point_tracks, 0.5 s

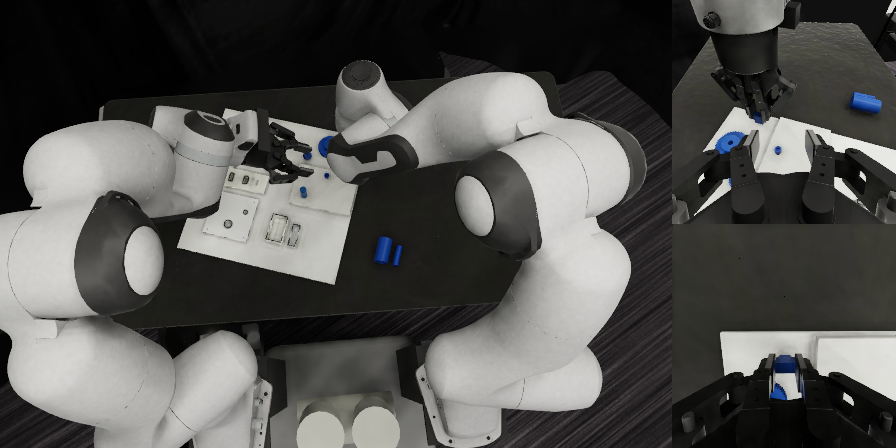R 42 -165 1142, 0 29 96, -24 93 -29, 19. L -68 -140 1043, 81 11 58, 9 95 -31, 46. Camera 1091, -1 -30 -95
0: (355.7, 131.8, 1.027)
1: (355.3, 148.6, 1.147)
2: (351.7, 162.9, 1.136)
10: (255.7, 149.1, 0.973)
11: (306.0, 174.0, 1.032)
12: (303.9, 146.9, 1.053)

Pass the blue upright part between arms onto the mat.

0: (357.6, 119.1, 0.951)
1: (350.0, 142.6, 1.068)
2: (348.5, 150.5, 1.061)
10: (255.5, 146.4, 0.973)
11: (306.7, 170.8, 1.030)
12: (304.8, 143.6, 1.049)
